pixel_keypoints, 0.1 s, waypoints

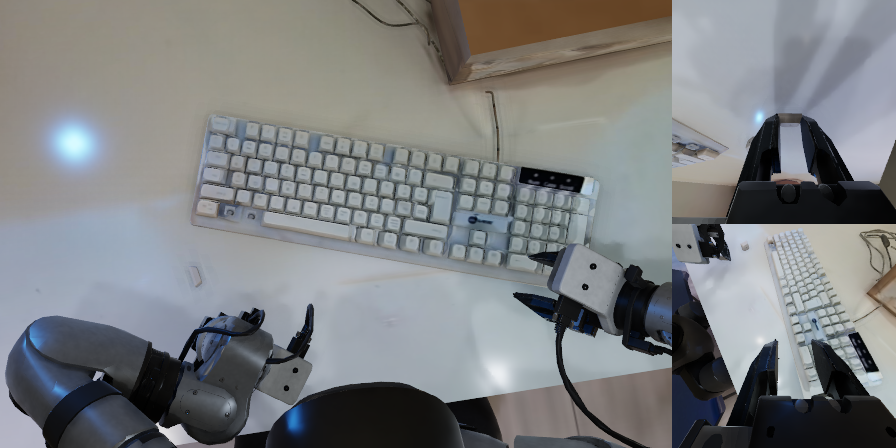R 199 56 855, -69 -18 70, 39 -91 15, 36. L -131 127 924, -25 5 97, -46 87 -17, 21. Camera 945, 0 -16 -99

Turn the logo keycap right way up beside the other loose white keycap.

R805628500683623500705541500 L396687501370707499394638502
